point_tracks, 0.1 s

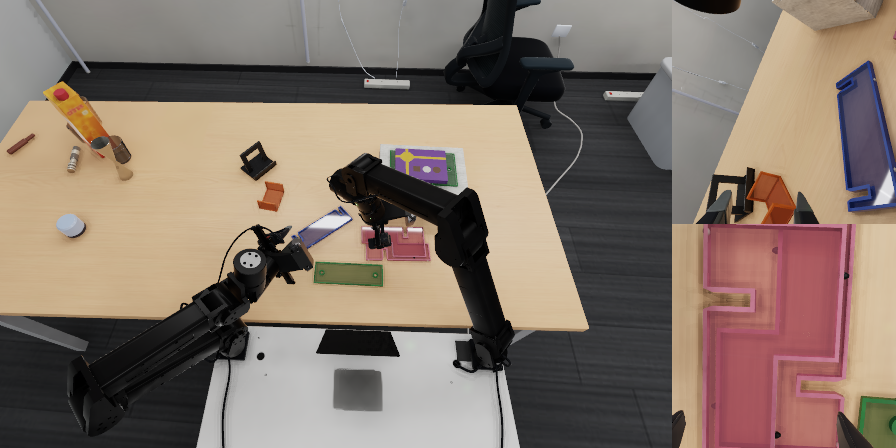R 127 19 962, 36 46 81, 1 87 -50, 71. L -109 26 868, 42 -62 66, 39 78 49, 28. Camera 905, -2 -51 -86
0: (371.1, 208.9, 0.865)
1: (382.5, 216.7, 0.985)
2: (385.2, 246.6, 0.939)
10: (263.2, 269.8, 0.788)
11: (295.1, 242.2, 0.880)
12: (286.2, 226.9, 0.857)

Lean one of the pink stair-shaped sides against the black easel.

0: (366.3, 209.7, 0.869)
1: (382.2, 217.9, 0.985)
2: (383.7, 247.5, 0.938)
10: (263.1, 269.8, 0.789)
11: (295.1, 242.1, 0.880)
12: (286.2, 226.9, 0.857)
